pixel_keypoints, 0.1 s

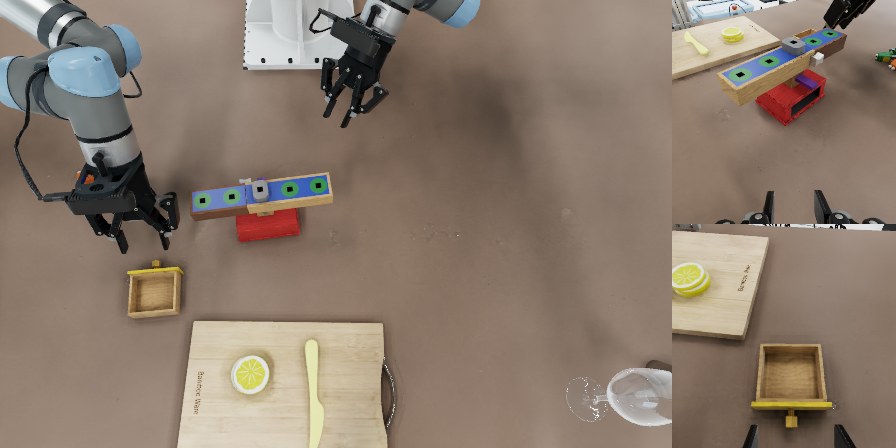R -327 38 770, 1 80 60, -99 8 -8, 67. L 1 -207 868, -42 80 44, -82 -54 20, 38. Camera 803, 4 -39 -92

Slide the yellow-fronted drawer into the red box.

R294451520329536515301539520 L528253500490331499512351501
